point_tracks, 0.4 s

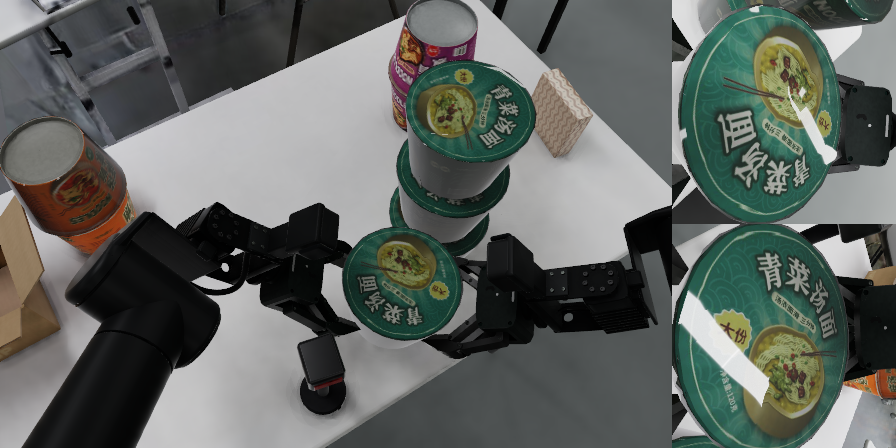R 119 106 700, -79 15 60, 18 -87 45, 78. L 23 91 697, 74 36 56, -8 88 -46, 76. Camera 781, 0 -46 -89
0: (525.2, 302.1, 0.629)
1: (426.5, 346.6, 0.678)
2: (434.4, 272.7, 0.723)
10: (277.0, 266.0, 0.629)
11: (351.6, 334.0, 0.674)
12: (356.3, 261.4, 0.719)

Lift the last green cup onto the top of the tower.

0: (527.0, 279.9, 0.578)
1: (416.5, 325.2, 0.621)
2: (424.8, 249.6, 0.664)
10: (263.7, 245.7, 0.590)
11: (351.5, 317.1, 0.624)
12: (358.1, 242.0, 0.667)
